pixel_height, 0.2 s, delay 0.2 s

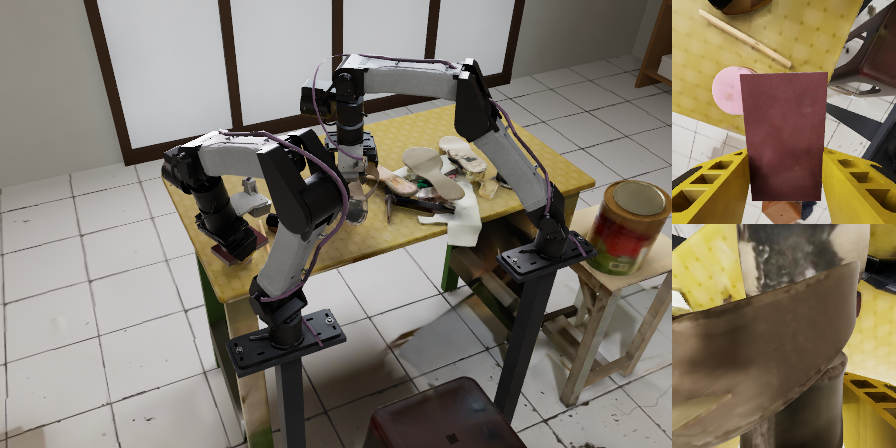R 34 759 1147, 3 100 10, -100 3 -5, 62. L -199 780 908, 13 97 21, 72 5 -69, 54. Camera 874, 0 62 78, 100 0 0

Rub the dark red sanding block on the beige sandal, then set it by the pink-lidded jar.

R349176091504487493460 L238254087496505495459
